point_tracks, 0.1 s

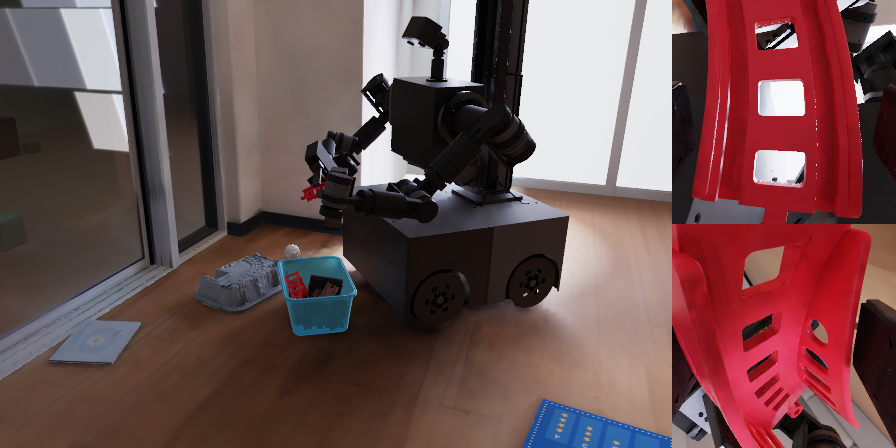R -41 -101 1754, -6 62 -78, 52 69 50, 52. L 6 -95 1693, 6 -22 97, 12 -97 -23, 63. Camera 950, 0 -94 -34
0: (325.2, 168.1, 1.848)
1: (315.7, 181.2, 1.736)
2: (328.7, 198.7, 1.773)
10: (335.8, 198.4, 1.576)
11: (339.9, 176.6, 1.684)
12: (336.6, 204.9, 1.702)

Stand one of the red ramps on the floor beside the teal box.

0: (325.2, 168.1, 1.849)
1: (316.2, 182.0, 1.738)
2: (328.2, 198.0, 1.771)
10: (335.9, 198.1, 1.578)
11: (340.0, 176.6, 1.686)
12: (336.7, 204.5, 1.704)
